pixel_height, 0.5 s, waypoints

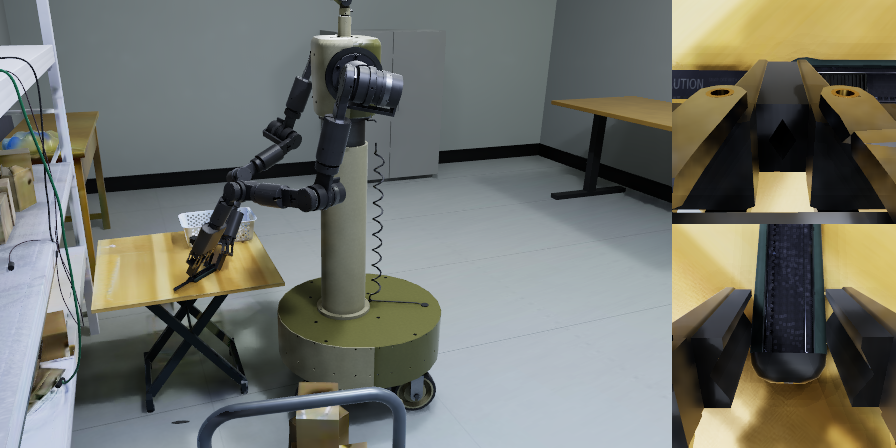R -423 828 1861, -27 79 -55, -90 -1 43, 34. L -466 799 1749, -47 85 23, 45 0 89, 0. Base. Camera 848, 0 34 94, 100 0 0

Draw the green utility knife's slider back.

R214265017500499499466 L189273034501500501500 B500500500
